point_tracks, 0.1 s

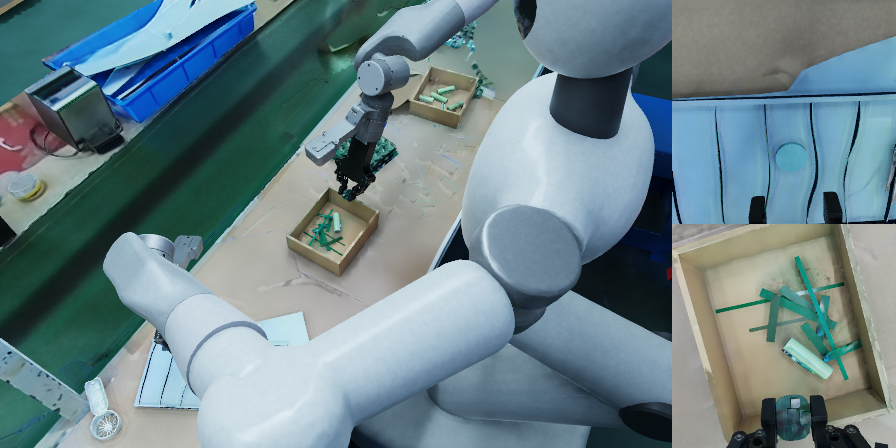R 25 -68 1047, -24 75 62, -71 -57 42, 20. L -253 217 886, 0 59 81, 100 0 0, 34. Camera 933, 0 -59 -81
0: (363.9, 141.6, 0.973)
1: (355.1, 196.2, 1.039)
2: (341.3, 185.8, 1.055)
10: (173.6, 317.9, 0.789)
11: (206.9, 348.1, 0.886)
12: (175.8, 348.1, 0.886)

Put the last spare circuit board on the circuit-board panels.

0: (363.9, 140.5, 0.973)
1: (354.1, 194.4, 1.040)
2: (342.0, 185.2, 1.055)
10: (173.6, 317.9, 0.789)
11: (207.1, 348.0, 0.886)
12: (175.7, 348.0, 0.886)
